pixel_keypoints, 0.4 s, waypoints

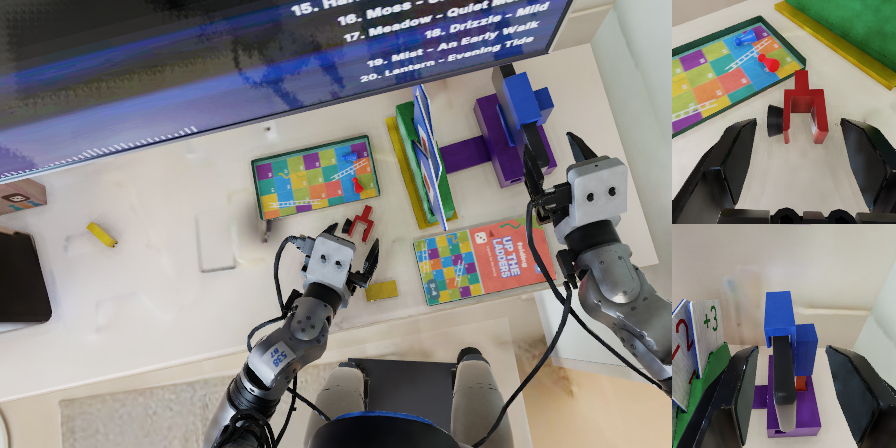R 234 -83 660, -22 -88 43, 96 -27 -7, 44. L 25 19 843, 39 -70 60, 92 36 -18, 57. Camera 850, -12 -18 -98

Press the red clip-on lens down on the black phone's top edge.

R756532500682400500744373500 L486609510533518513508503505
